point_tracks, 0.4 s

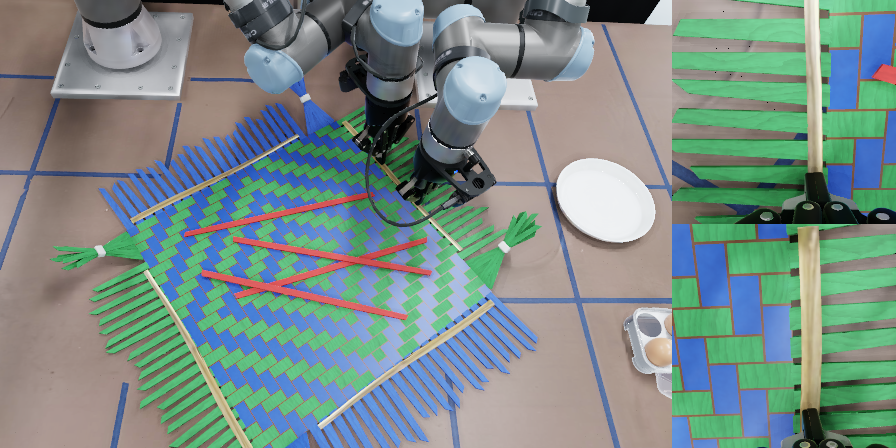R 85 -128 983, -1 56 83, 82 -48 33, 0. L 149 -48 941, -11 43 90, -81 48 -33, 1. Camera 802, 6 -50 -87
0: (386.3, 110.2, 0.883)
1: (376.5, 159.2, 0.979)
2: (384.7, 154.6, 0.986)
10: (436.1, 162.5, 0.833)
11: (413.2, 200.4, 0.938)
12: (421.8, 195.2, 0.944)

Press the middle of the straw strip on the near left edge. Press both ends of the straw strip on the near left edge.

0: (387.5, 103.4, 0.869)
1: (378.7, 154.6, 0.964)
2: (387.2, 149.9, 0.970)
10: (439.3, 157.7, 0.816)
11: (416.1, 199.3, 0.918)
12: (424.6, 194.3, 0.925)
